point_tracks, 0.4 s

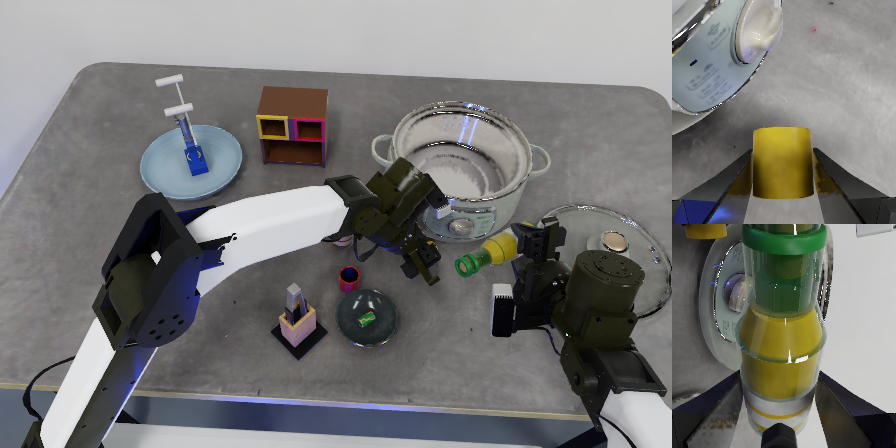R 253 24 673, -16 -51 84, -11 -84 -53, 42. L 141 50 781, 51 34 79, 39 73 -57, 33. Camera 726, 1 -58 -81
0: (564.8, 296.2, 0.572)
1: (514.9, 259.2, 0.690)
2: (518.7, 222.8, 0.657)
10: (391.4, 230.2, 0.686)
11: (430.9, 267.4, 0.766)
12: (415.0, 242.5, 0.796)

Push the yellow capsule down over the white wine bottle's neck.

0: (564.7, 296.5, 0.572)
1: (516.1, 247.4, 0.679)
2: (517.3, 235.6, 0.668)
10: (382.5, 230.9, 0.599)
11: (435.2, 277.5, 0.665)
12: (417.7, 260.3, 0.696)
